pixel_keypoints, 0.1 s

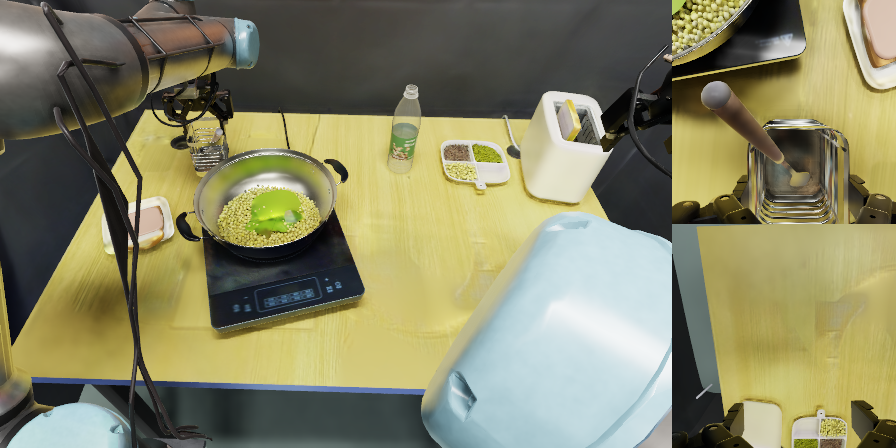R 433 -110 623, -1 45 89, -100 -3 0, 88. L -300 -211 991, -1 67 74, -99 7 -8, 76. Camera 723, 1 -67 -74

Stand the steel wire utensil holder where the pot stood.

R856296500 L358288493358360496383358493
